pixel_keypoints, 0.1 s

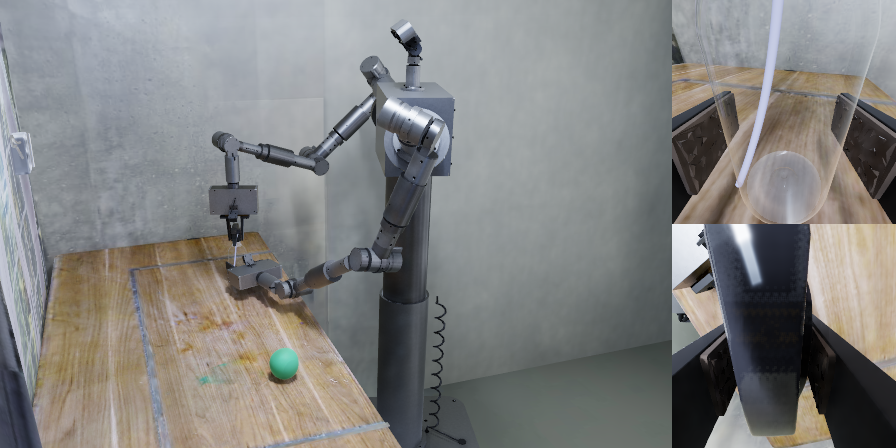R -319 37 2080, 0 94 35, -100 1 -2, 31. L -319 130 2116, -56 -21 80, 83 -20 53, 59. Base. Camera 899, 0 -94 -34

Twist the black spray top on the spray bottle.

R399466501407519501395519501 L420574500412556499394563501 B500500500
